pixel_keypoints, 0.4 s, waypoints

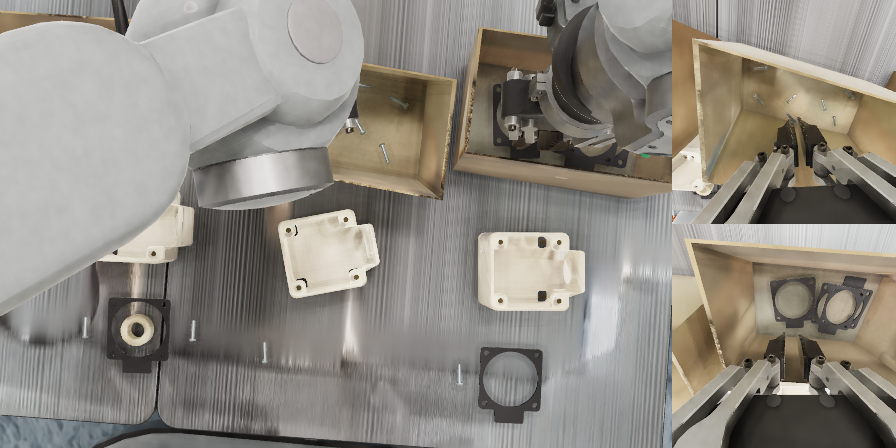R 155 -64 634, -1 15 99, 100 9 0, 17. L -29 -73 629, 3 1 100, 98 -17 -3, 5. Camera 688, 0 -2 -100

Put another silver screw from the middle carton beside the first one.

R741312499674377499714381499 L466325434493359447466364447
